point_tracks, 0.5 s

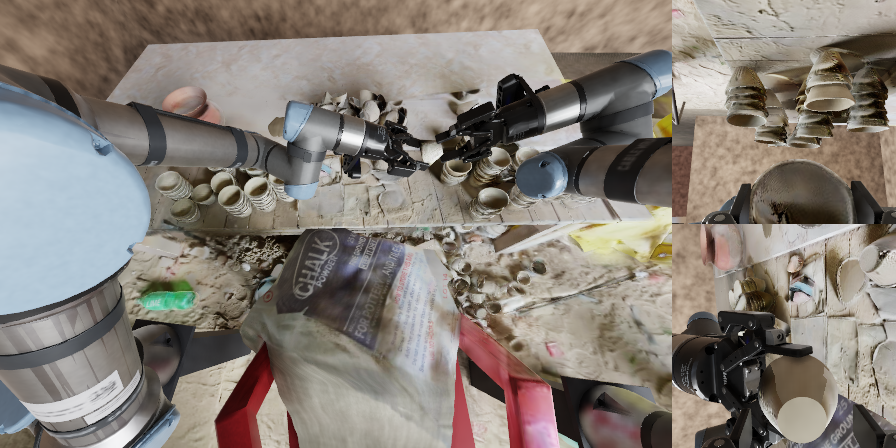R 240 -172 495, -86 22 47, 52 35 78, 71. L 207 -165 517, 95 12 30, -1 -91 42, 69. Camera 584, -6 -41 -91
0: (504.4, 126.5, 0.439)
1: (437.6, 136.0, 0.459)
2: (443.1, 160.6, 0.530)
10: (377.8, 143.7, 0.481)
11: (419.0, 141.4, 0.536)
12: (425.8, 170.3, 0.499)

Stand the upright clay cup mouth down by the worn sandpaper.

0: (498.6, 128.0, 0.443)
1: (432.8, 137.3, 0.463)
2: (438.9, 161.6, 0.535)
10: (377.8, 143.7, 0.481)
11: (420.5, 147.6, 0.527)
12: (424.2, 163.4, 0.507)
